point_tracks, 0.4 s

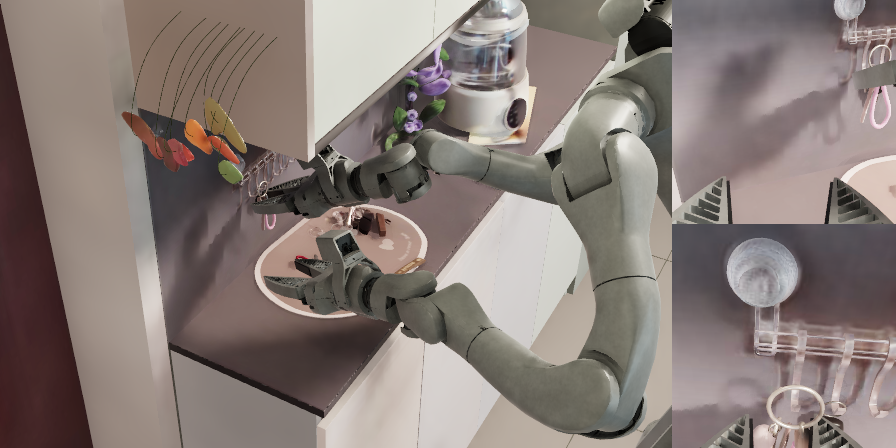R -136 -44 1956, -75 13 65, 47 -58 66, 33. L -86 85 1771, -61 -9 79, 75 -39 54, 58. Camera 1327, 0 -80 -60
0: (310.3, 191.1, 1.878)
1: (256.7, 208.9, 1.939)
2: (271.1, 193.1, 1.974)
10: (328.5, 283.0, 1.677)
11: (303.4, 264.5, 1.792)
12: (268.1, 283.5, 1.750)

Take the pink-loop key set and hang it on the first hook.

0: (310.3, 191.7, 1.879)
1: (257.3, 209.2, 1.941)
2: (270.8, 194.4, 1.974)
10: (329.1, 283.4, 1.677)
11: (304.4, 264.8, 1.792)
12: (268.7, 284.3, 1.750)
